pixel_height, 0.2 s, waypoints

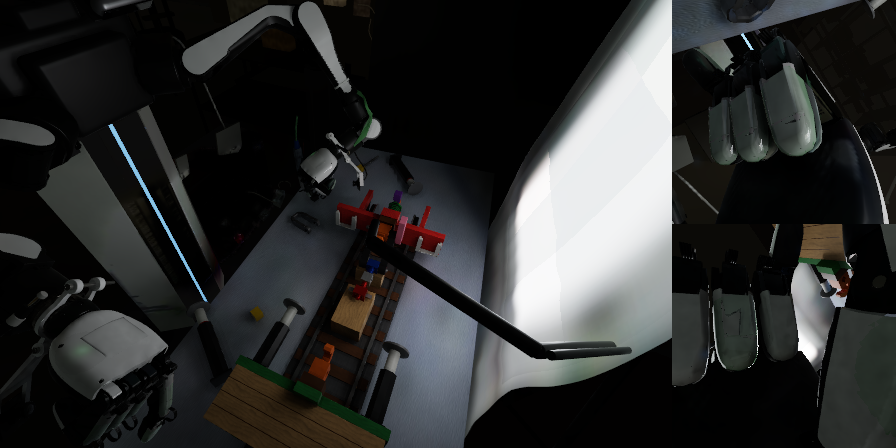R -252 447 83, 18 98 -10, -92 20 35, 34, tips 39 98 68, 40 38 74, 23 74 8, 39 72 -5, 53 72 -17. L -58 624 732, -39 80 45, -76 0 -65, 34, tips 28 -103 74, 31 -42 75, 20 -74 9, 32 -73 -5, 47 -73 -20. Camera 679, 0 73 68, 100 0 0

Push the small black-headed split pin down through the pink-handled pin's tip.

R130424232500500500506t500499500i500501500m500500500r500500500l500500500 L317191049500500500506t500501500i500500500l500500500
